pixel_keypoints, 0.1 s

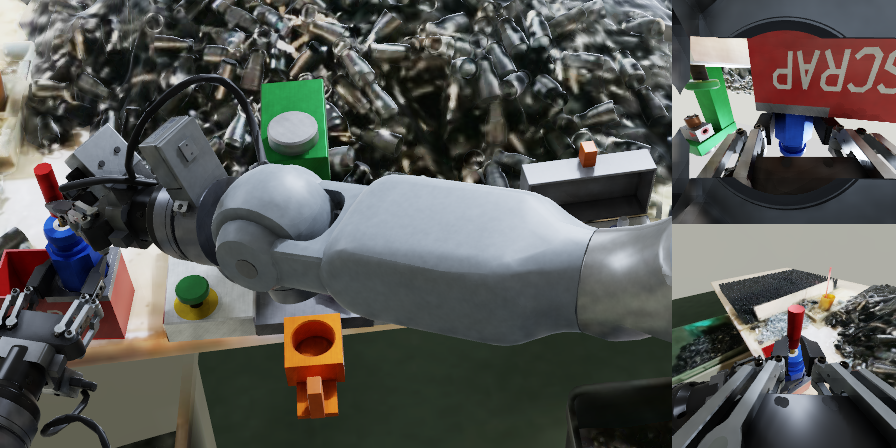R -269 -22 953, -75 -8 65, 55 -62 56, 18. L -269 38 1025, 22 -73 65, -97 -11 21, 49. Camera 850, -7 -68 -73

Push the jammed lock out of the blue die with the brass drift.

R309509517228505523242488512 L198695501235555497257559506
